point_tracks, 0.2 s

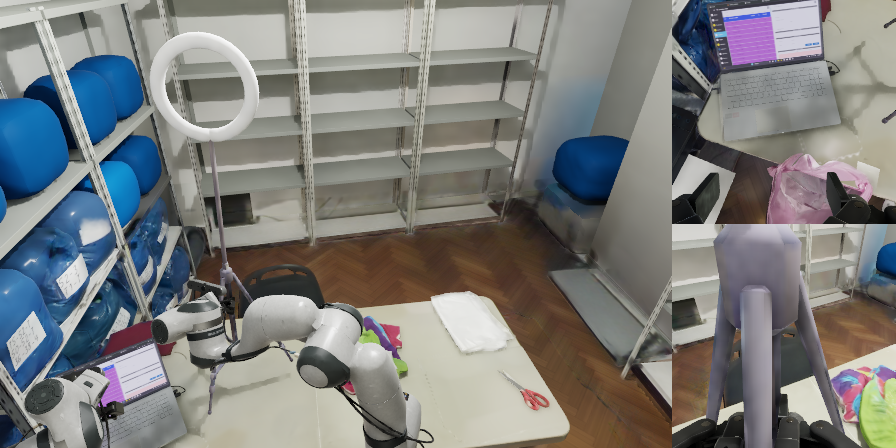R -368 262 1442, 29 -7 96, 94 19 -27, 20. L -631 525 1105, -18 54 83, 92 -22 34, 89. Camera 1411, -2 -85 -52
0: (209.0, 309.3, 1.328)
1: (224.0, 298.7, 1.448)
2: (234.3, 301.5, 1.437)
10: (82.1, 415.6, 1.006)
11: (119.3, 415.1, 1.123)
12: (73.4, 430.7, 1.086)

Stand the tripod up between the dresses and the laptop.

0: (205.0, 319.3, 1.346)
1: (221.2, 306.4, 1.464)
2: (226.5, 307.5, 1.459)
